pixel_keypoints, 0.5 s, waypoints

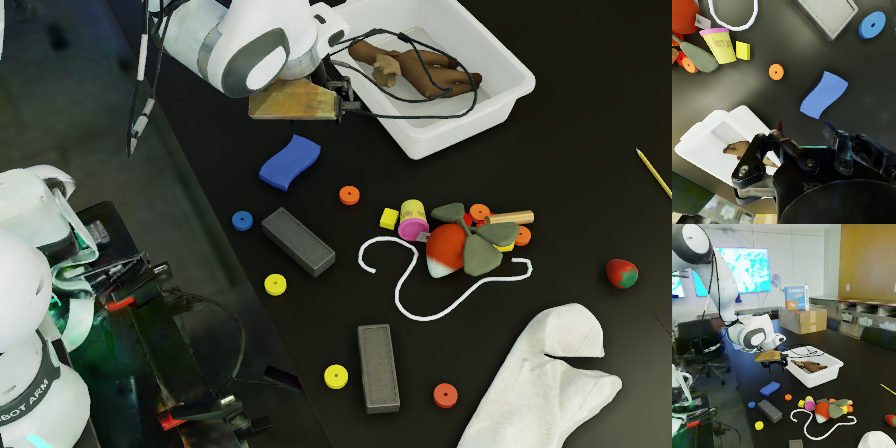R -33 -177 1286, 16 41 90, -98 -3 19, 73. Camera 1048, 0 -59 -81

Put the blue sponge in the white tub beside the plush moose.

R428339518464415513413387518
